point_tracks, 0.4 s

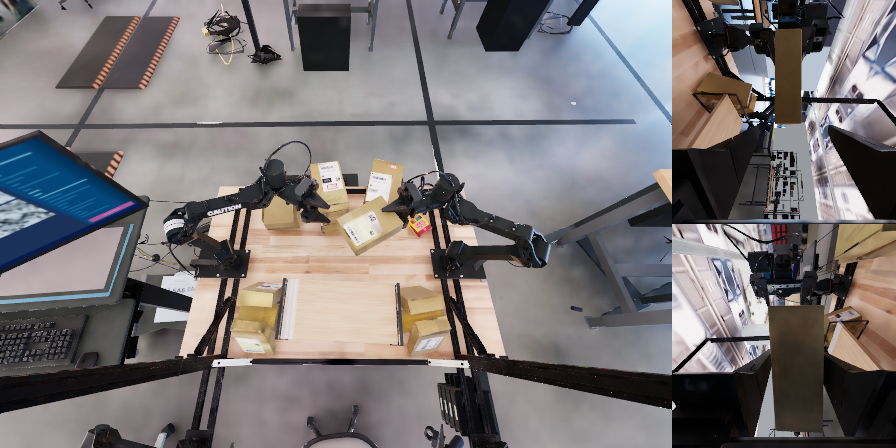R 146 -30 752, -96 26 -13, 1 47 88, 48. L -30 -30 746, 85 48 -22, 2 -44 -90, 79. Camera 1051, -1 -43 -90
0: (420.4, 204.4, 0.768)
1: (386.1, 208.3, 0.722)
2: (382.5, 219.7, 0.782)
10: (293.9, 195.8, 0.773)
11: (325.9, 205.9, 0.702)
12: (326.4, 221.5, 0.791)

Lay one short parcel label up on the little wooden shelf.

0: (413.1, 210.5, 0.772)
1: (380.3, 224.1, 0.734)
2: (378.9, 230.5, 0.779)
10: (293.9, 195.8, 0.773)
11: (325.9, 205.7, 0.702)
12: (326.4, 221.5, 0.791)
